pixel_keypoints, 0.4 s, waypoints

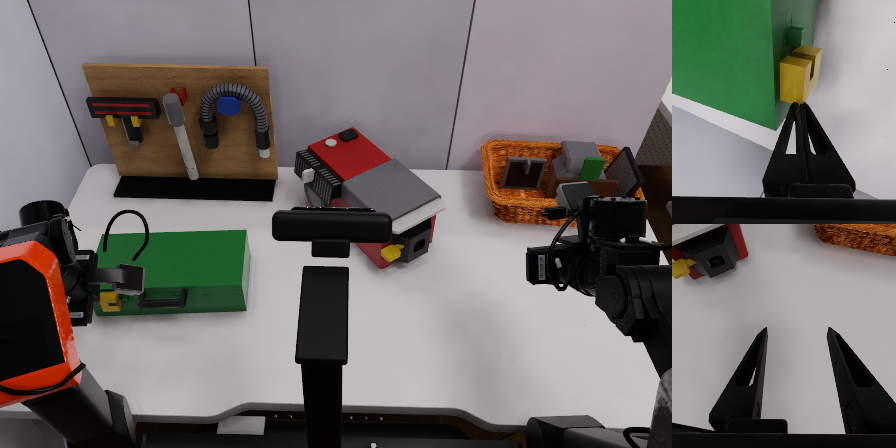R 307 45 866, -11 -17 98, 99 -10 9, 42. L -406 123 982, -1 34 94, 4 94 -34, 0. Camera 859, 0 -70 -71

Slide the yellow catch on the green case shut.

R752577500687549500731543500 L240584509268620508269602508
